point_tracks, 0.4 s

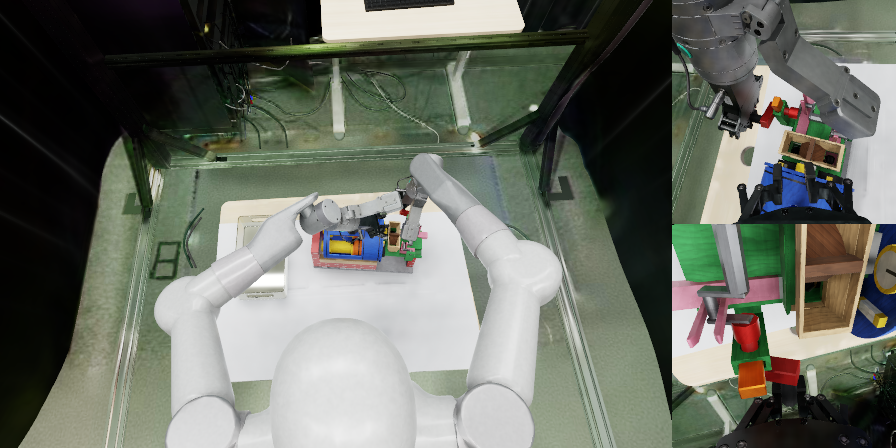R 203 -62 1225, -9 23 97, -99 -13 -6, 13. L 127 -7 1105, 65 3 76, 25 93 -25, 21. Camera 1229, -2 -43 -90
0: (414.0, 191.5, 1.108)
1: (408.2, 204.4, 1.226)
2: (397.7, 203.0, 1.224)
10: (355.4, 220.1, 1.014)
11: (384.6, 228.7, 1.100)
12: (380.3, 214.6, 1.110)

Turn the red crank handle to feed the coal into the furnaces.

0: (420.0, 188.6, 1.094)
1: (413.2, 201.9, 1.211)
2: (403.2, 200.5, 1.209)
10: (355.5, 220.2, 1.014)
11: (384.6, 228.6, 1.100)
12: (380.3, 214.7, 1.110)
